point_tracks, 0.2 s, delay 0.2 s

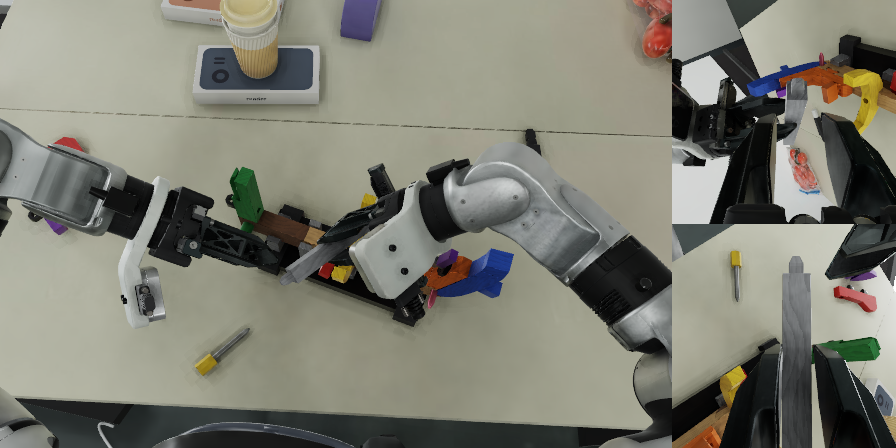R -3 23 530, -79 31 53, -49 -84 -24, 15. L -68 34 509, 83 36 42, -44 -1 90, 24. Camera 683, 0 -41 -91
0: (447.4, 207.6, 0.467)
1: (341.6, 264.2, 0.535)
2: (323.5, 233.6, 0.526)
10: (128.7, 211.8, 0.459)
11: (252.7, 259.6, 0.529)
12: (268.4, 263.2, 0.489)

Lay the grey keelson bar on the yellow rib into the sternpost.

0: (447.4, 207.6, 0.467)
1: (338.5, 258.9, 0.533)
2: (326.8, 239.1, 0.528)
10: (111.2, 218.7, 0.461)
11: (242.1, 259.2, 0.527)
12: (256.6, 255.1, 0.488)
